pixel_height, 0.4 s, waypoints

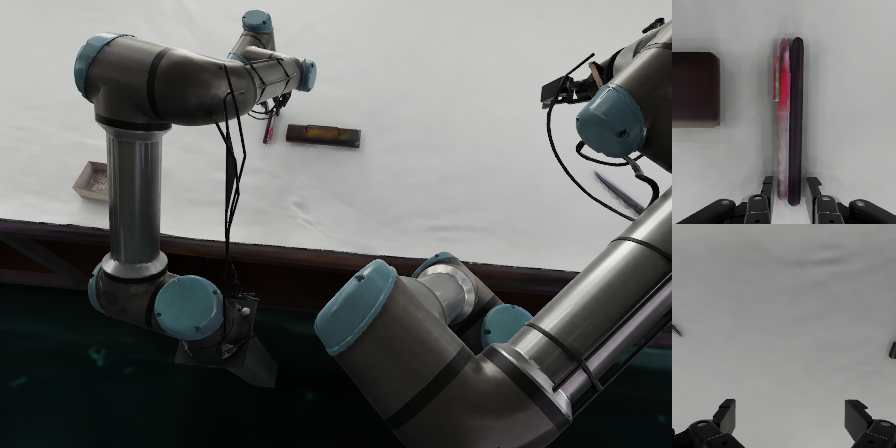R 438 517 524, 6 87 50, -100 2 9, 88. L -183 938 906, 0 100 0, -100 0 9, 29. Camera 954, 2 88 47, 100 -2 0

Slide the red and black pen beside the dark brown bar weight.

L273107016500500500501
